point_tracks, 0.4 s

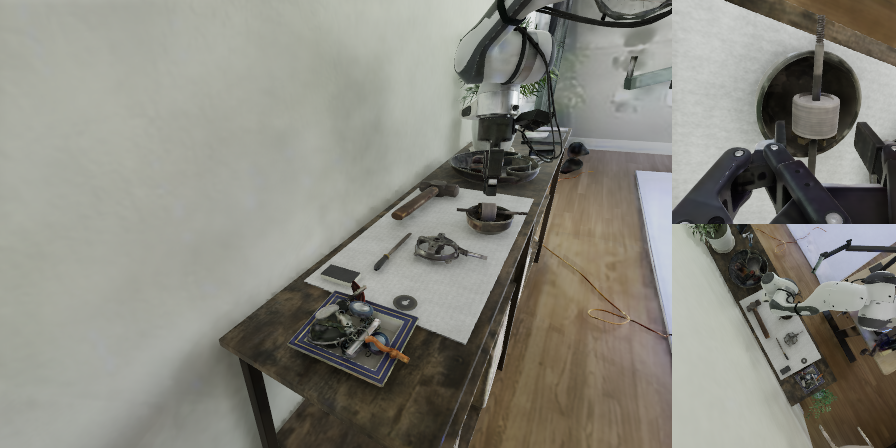R 359 -76 802, -2 99 16, -31 15 -94, 54. Camera 408, -7 -89 -45
0: (494.3, 138.9, 0.782)
1: (487.9, 190.7, 0.836)
2: (491.4, 192.6, 0.767)

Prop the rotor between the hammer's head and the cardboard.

0: (493.7, 144.0, 0.784)
1: (487.5, 195.5, 0.838)
2: (490.9, 197.7, 0.769)
